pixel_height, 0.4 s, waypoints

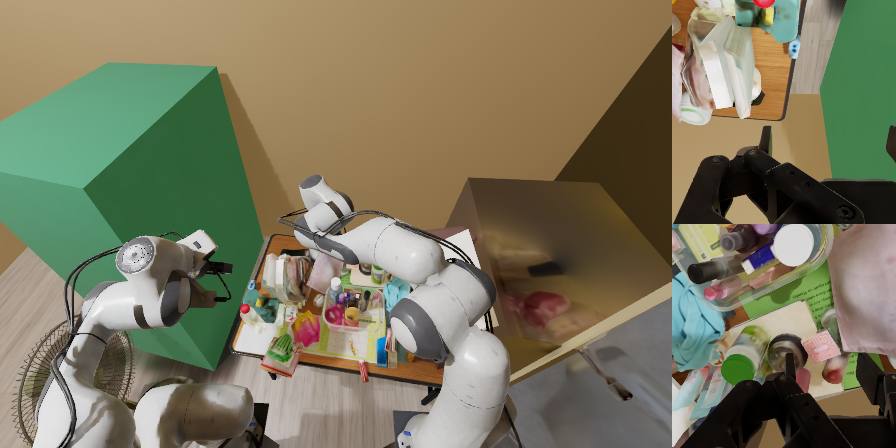R 26 870 642, 25 97 1, -81 21 55, 51. L -352 741 466, 1 88 47, -100 0 2, 88. Camera 1123, 1 75 66, 100 -2 0

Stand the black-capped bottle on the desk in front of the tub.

R353262251503515514499 L213270382500500500501
